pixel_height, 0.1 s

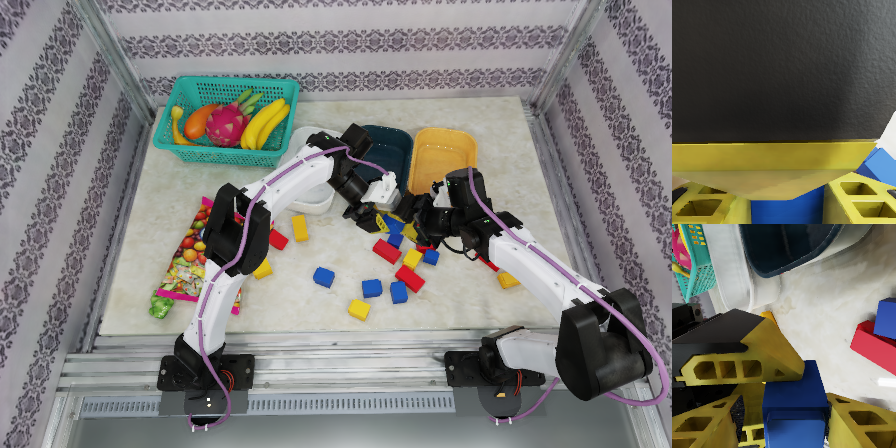R 117 792 447, -71 60 37, 52 80 -29, 44. L 96 809 452, 69 61 -40, -49 -2 -87, 31. Camera 939, -2 87 49, 100 2 0

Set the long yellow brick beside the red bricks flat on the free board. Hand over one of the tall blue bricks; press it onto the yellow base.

R399223136499502498456 L388222131501500500469
